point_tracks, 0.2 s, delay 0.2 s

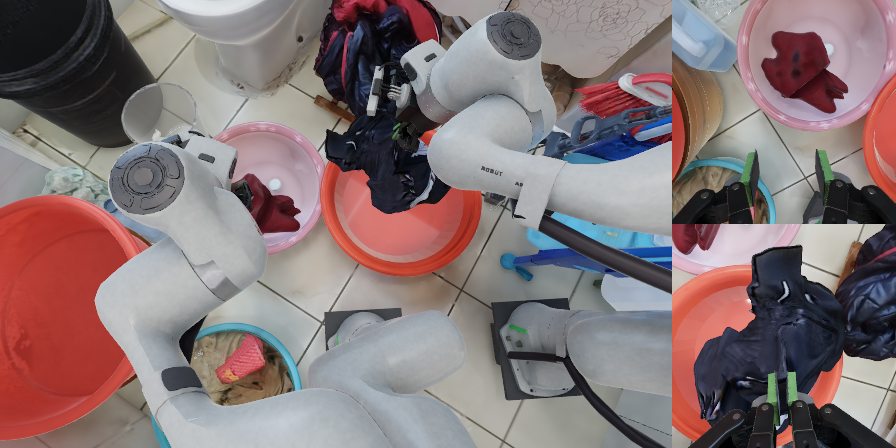R 134 -195 744, -23 8 97, 17 -98 12, 10. L -214 -20 658, -12 6 99, 88 -46 14, 54. Camera 1069, 2 -22 -98
0: (426.1, 110.0, 0.627)
1: (398.2, 139.0, 0.742)
2: (400.3, 125.7, 0.745)
10: (206.6, 206.4, 0.539)
11: (240.1, 204.5, 0.663)
12: (203.6, 222.5, 0.653)

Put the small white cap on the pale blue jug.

0: (469.9, 111.9, 0.604)
1: (433.6, 136.4, 0.719)
2: (435.7, 127.3, 0.721)
10: (219.6, 175.0, 0.583)
11: (251.8, 183.1, 0.706)
12: (217.4, 199.1, 0.697)
